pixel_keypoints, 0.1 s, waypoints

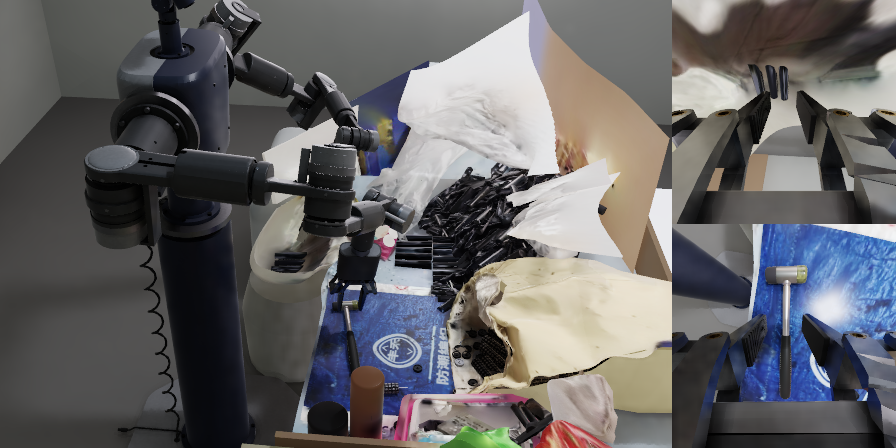R 33 188 1846, -11 70 71, 99 2 13, 41. L -93 24 2194, -33 73 60, -11 60 -79, 30. Camera 1273, 0 -83 -56

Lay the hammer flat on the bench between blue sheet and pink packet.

R520582508503631509526631508 L479466501465523499467504502
